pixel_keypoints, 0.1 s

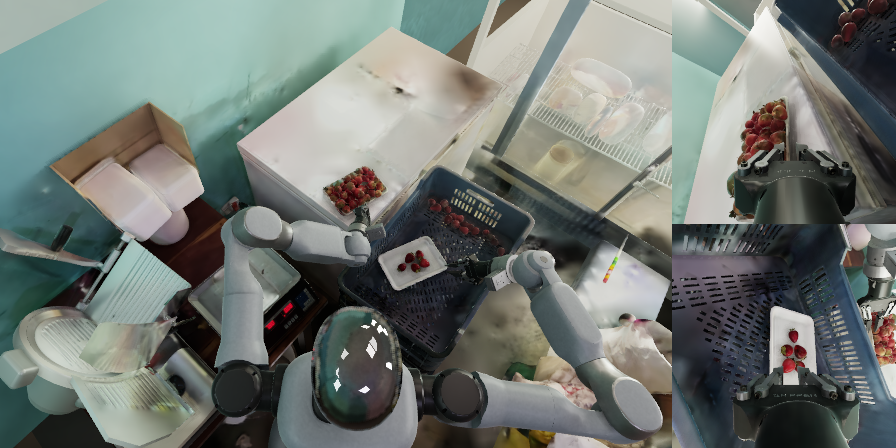R 357 143 1298, -51 8 86, -34 -93 -12, 20. L 110 -62 1461, 20 -46 87, 35 86 37, 17. Camera 1449, 2 -51 -86

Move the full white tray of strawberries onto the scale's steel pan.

R642568500613573499610560500 L527496502532478500530469503
